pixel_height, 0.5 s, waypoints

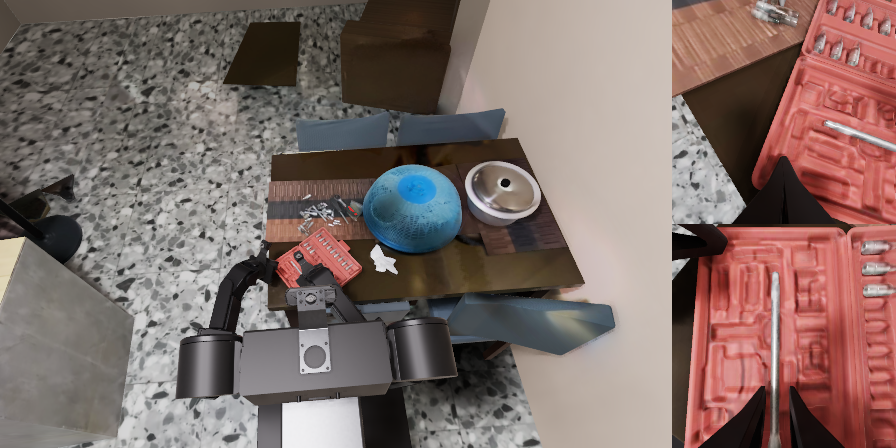R -123 1192 548, -32 86 40, 78 0 62, 17. L -237 1195 608, 46 68 57, 84 -13 -53, 0. Camera 1226, -2 84 54, 100 2 0

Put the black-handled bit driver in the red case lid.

R320252080506506503501 L276265028499500500500
